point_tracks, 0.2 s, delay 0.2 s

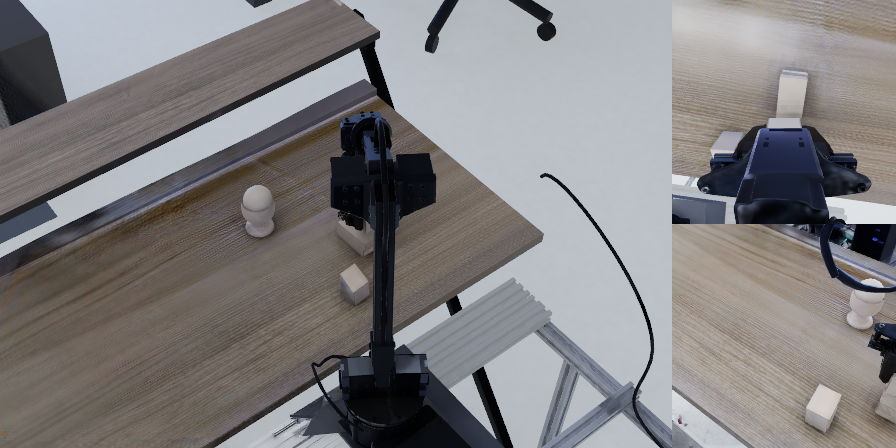R 41 -14 1313, 1 69 72, 69 -53 50, 30. Camera 1032, 0 -68 -73
0: (366.4, 149.9, 1.227)
1: (353.2, 223.6, 1.301)
2: (377.0, 205.0, 1.326)

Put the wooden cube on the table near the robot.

0: (339.2, 153.2, 1.205)
1: (328.1, 226.0, 1.281)
2: (350.4, 210.1, 1.302)
